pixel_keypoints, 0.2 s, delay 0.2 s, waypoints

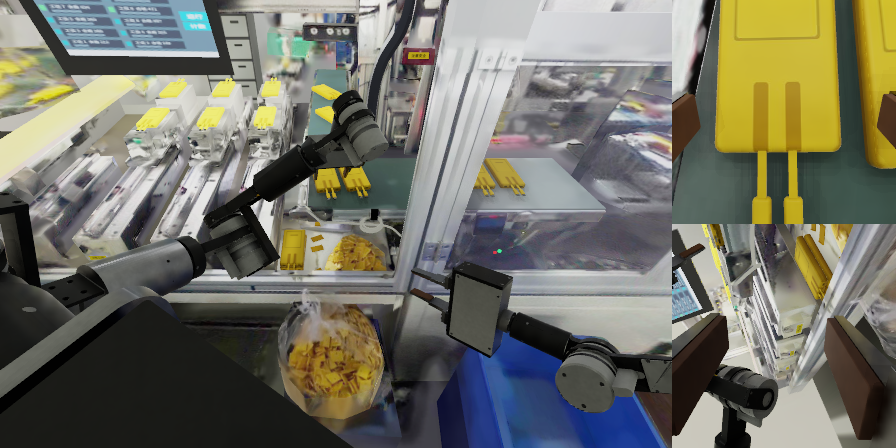R 166 119 649, -68 -24 70, 4 93 36, 41. L -15 -133 858, -12 29 95, 98 -10 16, 74. Base. Head 32 42. Camera 729, 1 -74 -67

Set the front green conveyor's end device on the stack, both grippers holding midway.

R639624500582569502581604498 L496397501508422502476427505 B499500500 E500500
